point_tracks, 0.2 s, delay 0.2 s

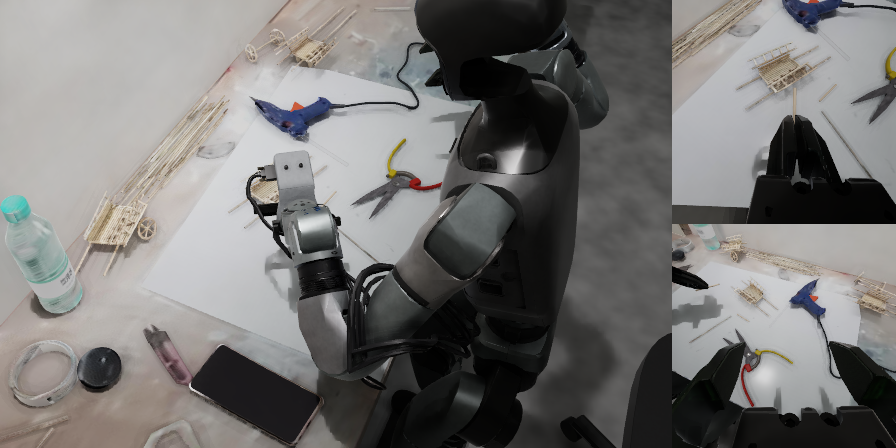R 149 -254 1097, -82 39 42, 0 -74 68, 82. L -65 -23 1036, -15 -15 98, 98 -13 13, 2. Camera 847, 1 -65 -76
0: (497.7, 26.7, 1.046)
1: (432.1, 84.4, 1.063)
2: (426.0, 47.4, 1.131)
10: (300.7, 220.8, 0.918)
11: (300.5, 207.9, 1.037)
12: (285.9, 209.7, 1.034)

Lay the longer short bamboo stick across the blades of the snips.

0: (497.7, 26.7, 1.046)
1: (432.1, 84.4, 1.062)
2: (426.0, 47.4, 1.131)
10: (346.9, 181.8, 0.960)
11: (349.2, 163.4, 1.074)
12: (336.5, 164.8, 1.074)
